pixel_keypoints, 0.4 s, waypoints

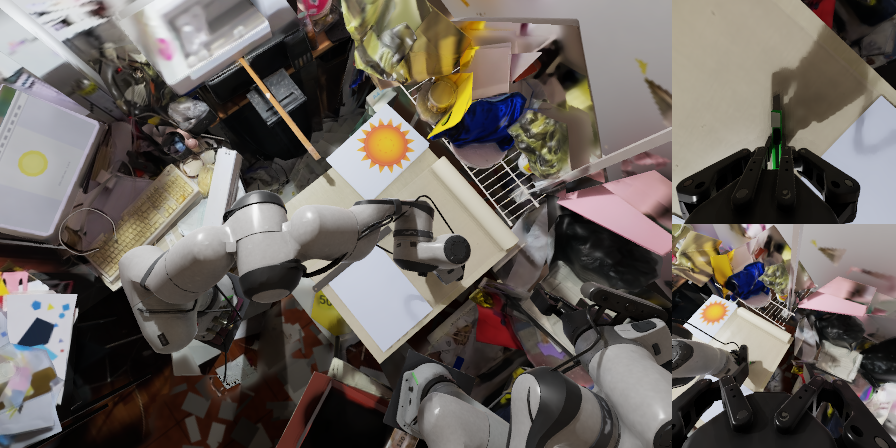R 479 151 723, 19 -31 93, 94 34 -7, 88. L 280 110 1124, 0 15 99, -21 97 -15, 18. Camera 1142, 0 -16 -99

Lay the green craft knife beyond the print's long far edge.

L593546500581564498585534502
